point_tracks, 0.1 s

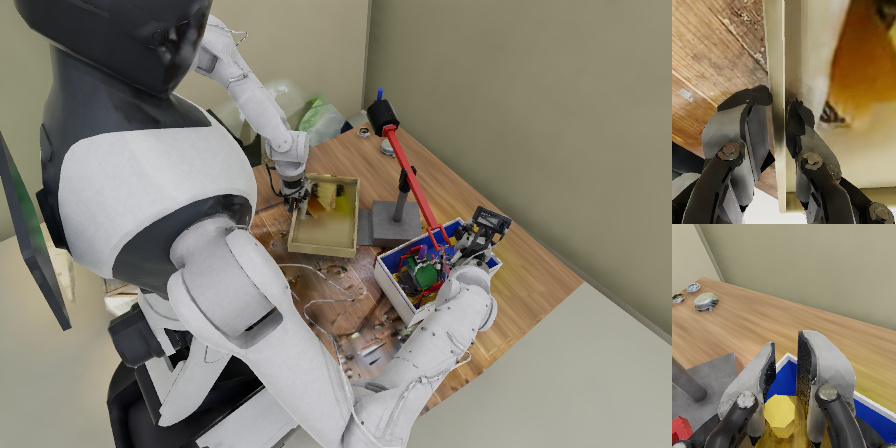R 346 -9 829, 35 -71 60, 92 39 -8, 14. L -125 -56 1069, -1 59 81, 100 8 -5, 8. Camera 919, 0 -58 -81
0: (471.8, 258.2, 0.757)
1: (470.7, 217.5, 0.831)
2: (483.8, 222.8, 0.828)
10: (292.6, 180.1, 0.972)
11: (300.7, 206.7, 1.068)
12: (291.8, 206.0, 1.070)

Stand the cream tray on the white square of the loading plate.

0: (470.1, 259.7, 0.761)
1: (469.6, 219.9, 0.836)
2: (480.7, 224.5, 0.834)
10: (296.9, 183.3, 0.971)
11: (303.3, 209.6, 1.067)
12: (297.0, 209.3, 1.068)
